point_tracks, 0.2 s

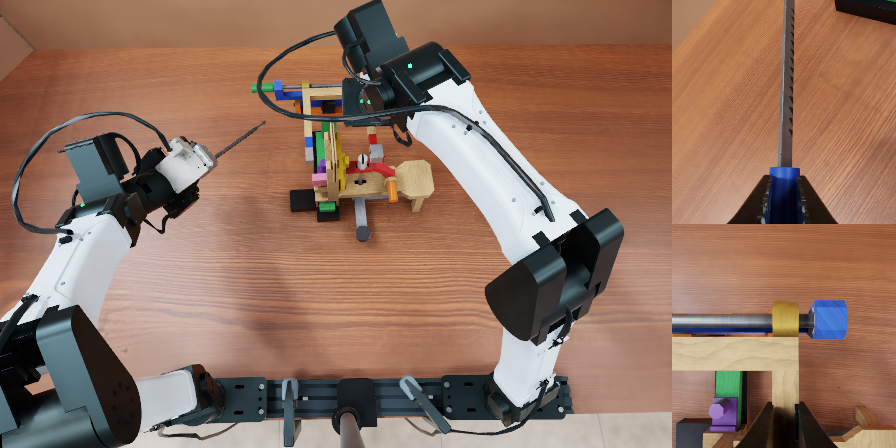R 55 -191 676, -7 -18 98, 100 -5 6, 12. L -241 -98 727, 39 -43 82, 60 79 13, 13. Camera 787, 0 -31 -95
0: (382.5, 98.5, 0.559)
1: (359.9, 107.2, 0.675)
2: (379.2, 106.5, 0.677)
10: (146.7, 193.0, 0.629)
11: (204.8, 175.7, 0.729)
12: (192.6, 160.4, 0.725)

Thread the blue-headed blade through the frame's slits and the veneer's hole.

0: (382.5, 98.5, 0.559)
1: (363.4, 107.1, 0.676)
2: (375.6, 106.6, 0.677)
10: (134.3, 191.8, 0.597)
11: (198.8, 169.5, 0.690)
12: (192.9, 158.1, 0.685)
